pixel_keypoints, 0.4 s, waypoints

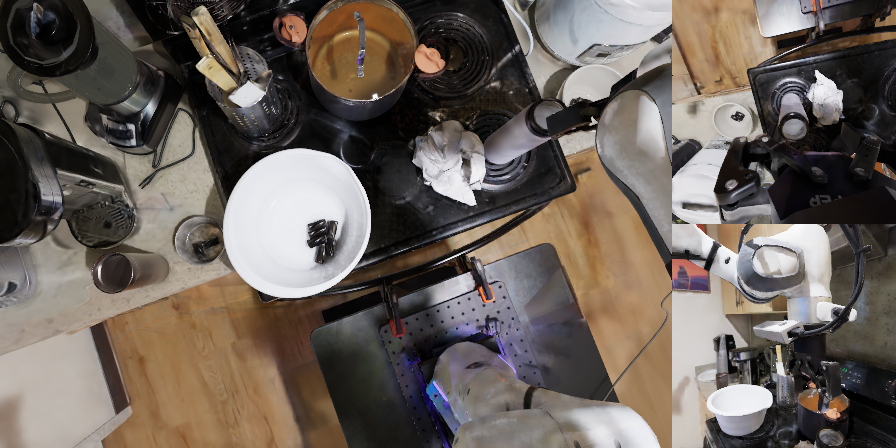R 364 -140 604, 1 6 100, -99 17 0, 85. Camera 916, 0 -7 -100

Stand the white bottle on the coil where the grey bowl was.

done
